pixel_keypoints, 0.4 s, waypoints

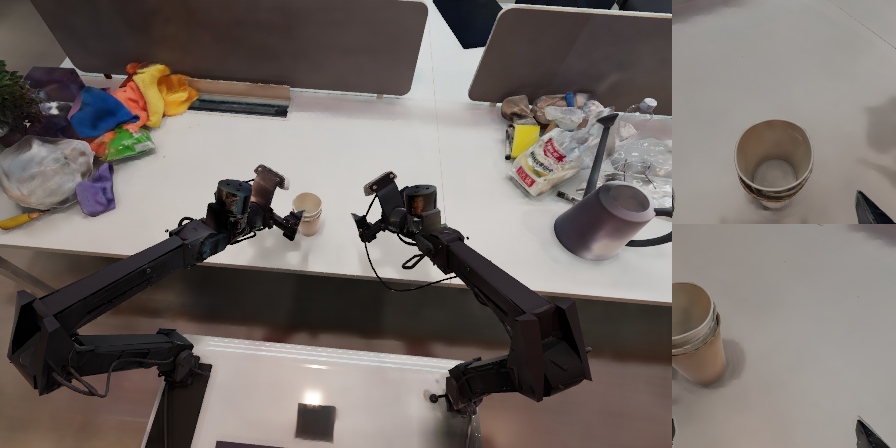R 79 -39 859, -54 -30 79, 78 -52 34, 87. L -114 -46 818, 51 -31 80, 80 52 -31, 87. Camera 871, 2 -53 -85

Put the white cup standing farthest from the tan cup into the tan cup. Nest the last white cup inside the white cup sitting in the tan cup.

done
